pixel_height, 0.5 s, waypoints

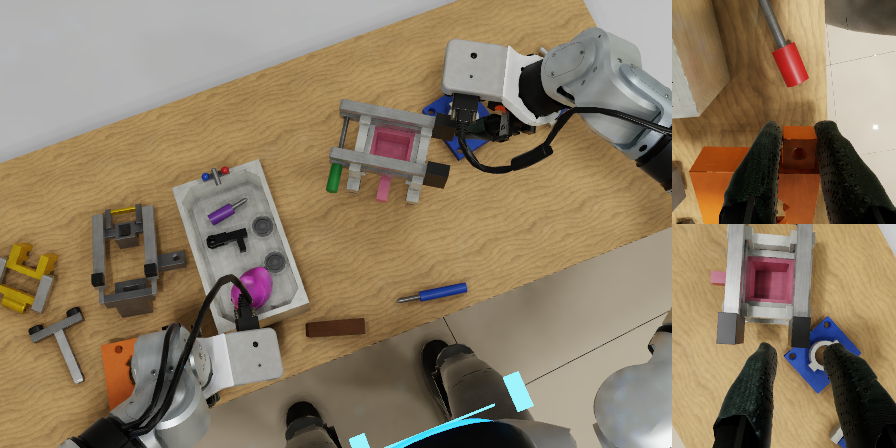R 134 791 329, -49 86 11, 15 -4 99, 28. L -137 886 67, 0 100 1, 21 1 -98, 18. Camera 951, 0 97 26, 100 0 0

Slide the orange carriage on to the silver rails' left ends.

R453131192537440504499 L264334132538551477482
